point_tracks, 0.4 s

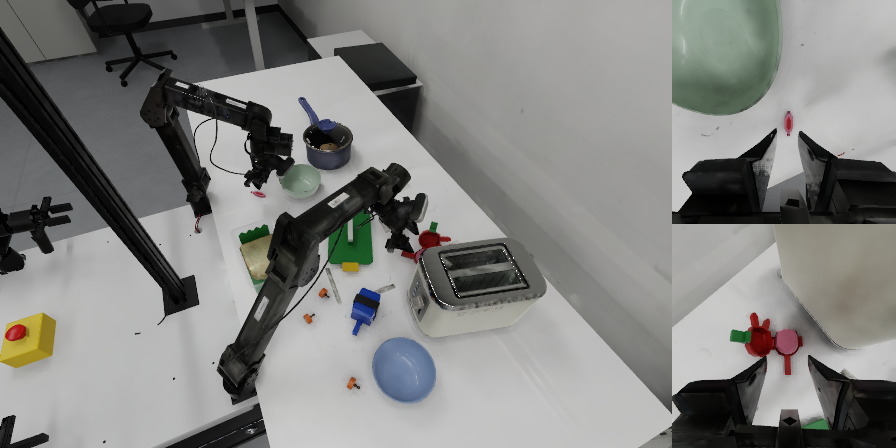R 202 45 885, 59 61 53, -36 79 -50, 52. L -237 -128 1060, -16 56 81, -39 72 -57, 29. Camera 798, 0 -63 -78
0: (389.7, 212.7, 0.821)
1: (416.0, 230.2, 0.903)
2: (409.3, 252.5, 0.867)
10: (260.5, 156.1, 0.962)
11: (257.2, 188.5, 1.046)
12: (265.1, 178.4, 1.074)

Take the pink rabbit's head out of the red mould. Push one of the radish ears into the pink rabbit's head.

0: (391.8, 213.5, 0.840)
1: (419.4, 232.3, 0.915)
2: (413.6, 253.6, 0.873)
10: (259.5, 156.2, 0.962)
11: (255.4, 188.8, 1.045)
12: (263.6, 178.5, 1.074)
